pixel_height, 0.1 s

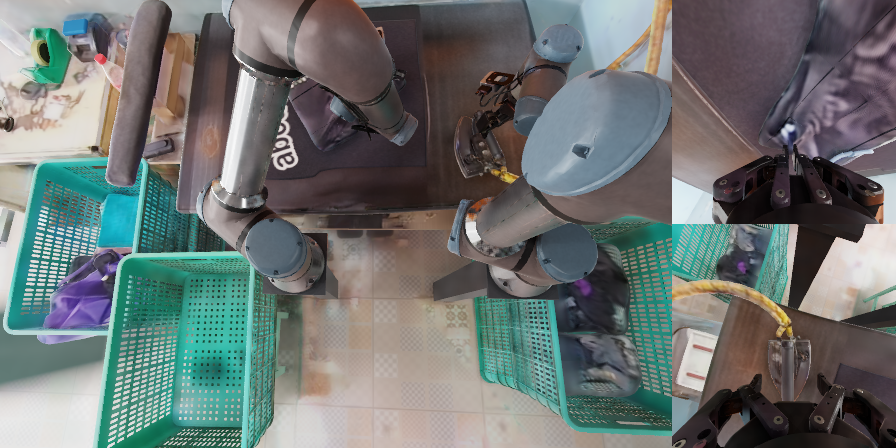R 363 883 485, 0 100 0, -96 0 -27, 87. L 84 960 737, 21 85 49, -92 0 39, 9. Camera 1036, -8 96 26, 100 8 0

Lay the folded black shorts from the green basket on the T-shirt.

R499130152 L388075066500500500495
